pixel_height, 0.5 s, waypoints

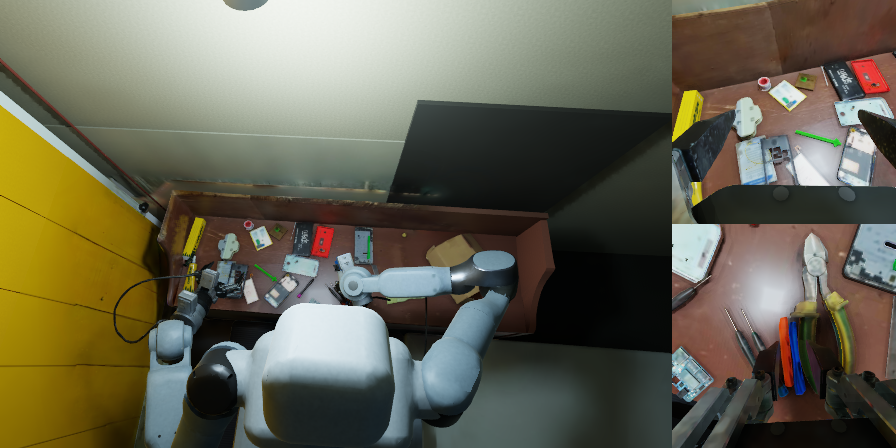R 39 1283 267, -6 98 20, 95 -1 32, 26. L -331 1113 283, 24 59 77, 95 2 -31, 101. Camera 1331, 0 93 36, 100 0 0

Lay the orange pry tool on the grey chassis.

R346288038500498501501
